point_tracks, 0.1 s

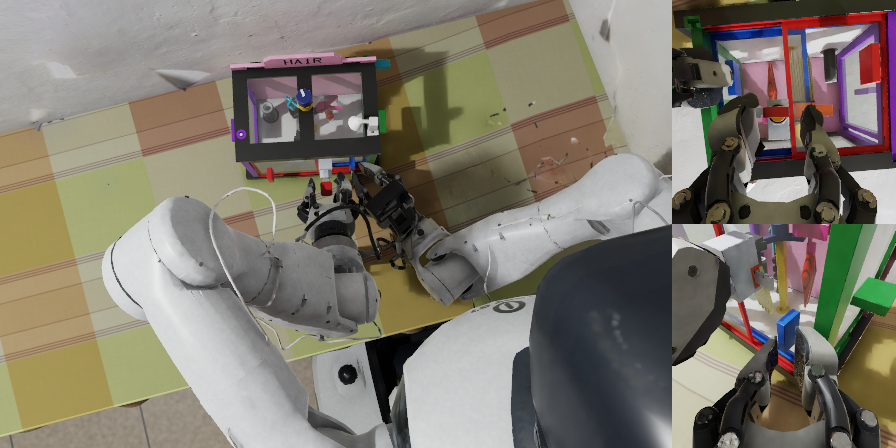R 39 -96 1121, -66 -73 16, 75 -66 6, 14. L -19 -66 1072, -10 -71 70, -99 6 -8, 35. Camera 1185, -1 -8 -100
0: (403.1, 219.2, 1.102)
1: (350.6, 176.5, 1.120)
2: (364.8, 164.0, 1.122)
10: (331.4, 235.9, 0.988)
11: (308.7, 186.2, 1.070)
12: (340.8, 184.4, 1.074)

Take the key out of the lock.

10: (332.6, 236.2, 0.988)
11: (309.6, 187.0, 1.070)
12: (342.4, 185.5, 1.075)
